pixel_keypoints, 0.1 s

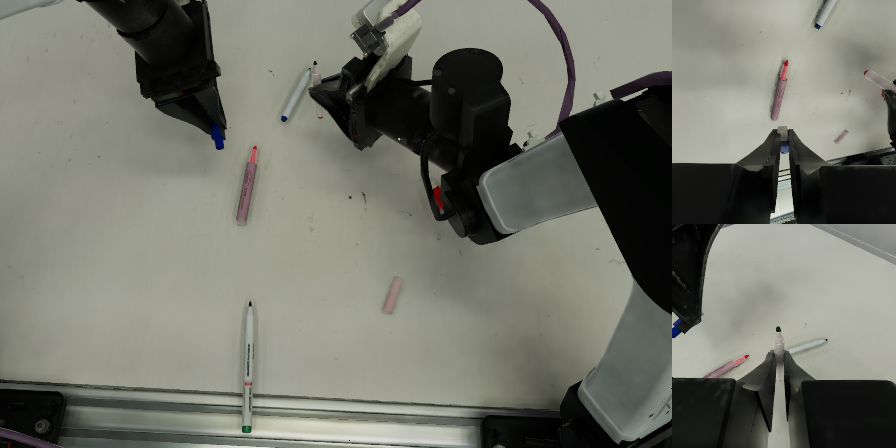R -14 -146 731, -76 -53 37, 64 -67 37, 8. L -131 -117 720, 26 28 92, 95 -23 -20, 10. Camera 704, 1 -44 -90

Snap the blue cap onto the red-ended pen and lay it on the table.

R574377490476304485488287481 L305231452401288446385291452
